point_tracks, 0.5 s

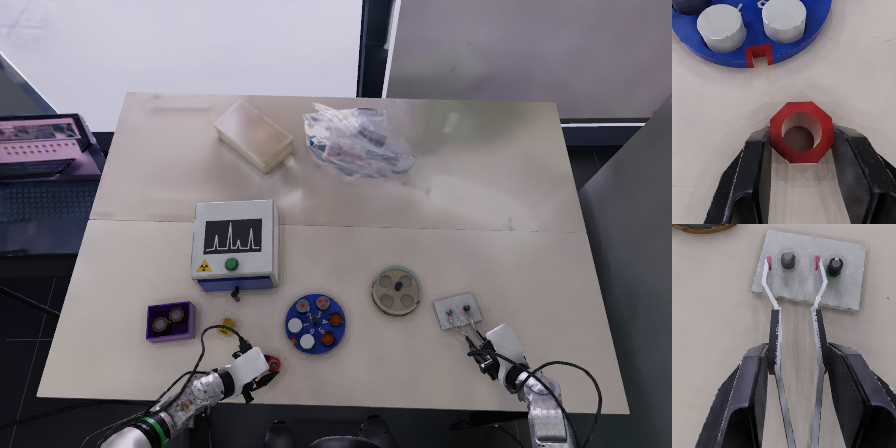R 294 248 914, -32 -25 91, 90 -39 21, 30. L -134 294 925, 65 -6 76, 51 77 -38, 30. Camera 985, 0 -43 -90
0: (520.7, 378.6, 0.804)
1: (469.5, 350.6, 0.909)
2: (490.1, 339.8, 0.919)
10: (222.1, 385.1, 0.834)
11: (276.7, 376.9, 0.915)
12: (265.6, 355.3, 0.935)

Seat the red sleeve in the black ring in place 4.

0: (520.6, 378.5, 0.804)
1: (470.0, 350.3, 0.909)
2: (489.4, 340.0, 0.919)
10: (223.2, 384.9, 0.835)
11: (274.3, 369.5, 0.922)
12: (269.8, 360.9, 0.929)
